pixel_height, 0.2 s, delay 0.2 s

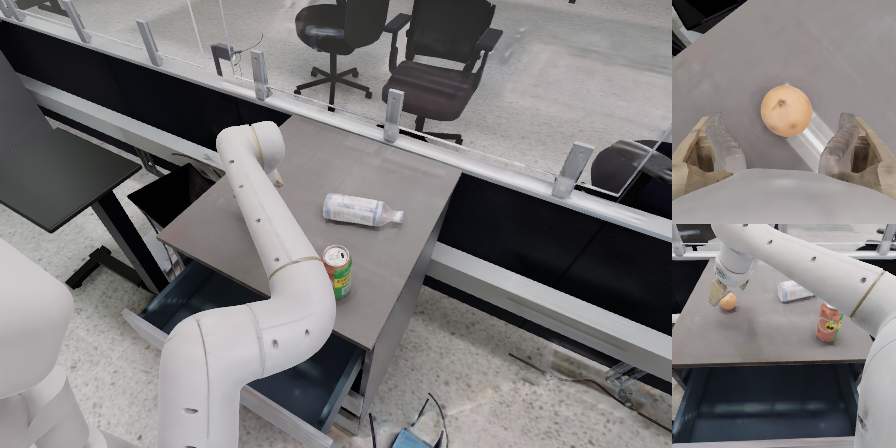R -202 668 712, -15 86 48, 95 -1 32, 98. Camera 735, 0 75 66, 100 0 0

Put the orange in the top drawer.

R259193031500500500499
